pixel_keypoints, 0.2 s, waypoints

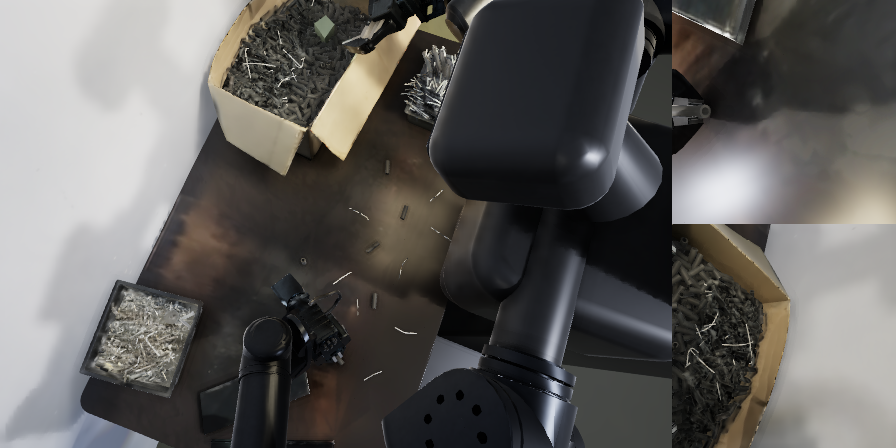R 14 -375 806, -80 5 59, 10 -97 23, 107. L -4 265 889, 17 50 85, 79 -58 18, 8. Camera 953, 0 -25 -97

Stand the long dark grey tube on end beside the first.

L491663471500674482493684483
